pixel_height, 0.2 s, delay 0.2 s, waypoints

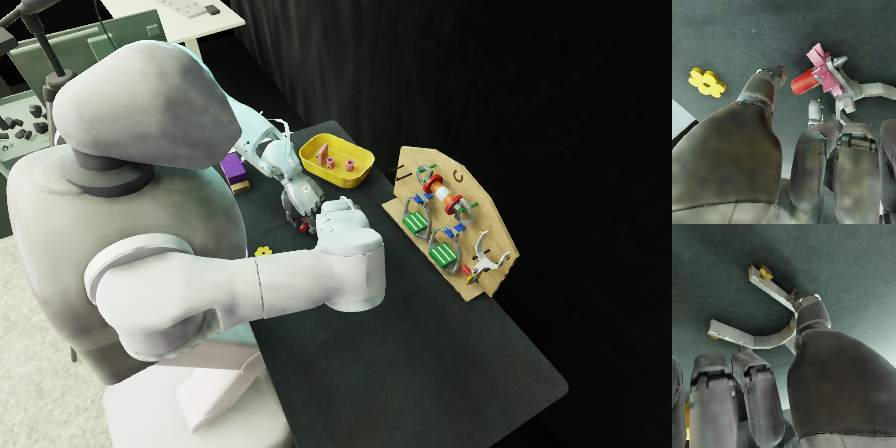R 2 909 696, -1 100 -1, -44 -1 -90, 70, tips -59 -57 202, -58 -142 201, -27 -79 96, -7 -82 91, 12 -87 82. L -100 891 718, -1 100 0, 91 1 -42, 42, tips -53 70 196, -53 123 197, -26 79 97, -7 82 92, 11 86 82. Camera 926, 0 78 63, 100 0 0

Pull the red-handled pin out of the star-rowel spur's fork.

R338235017500499499457t500500500i500500500 L303228023500500500458t507513496i506484495m500500500l500500500
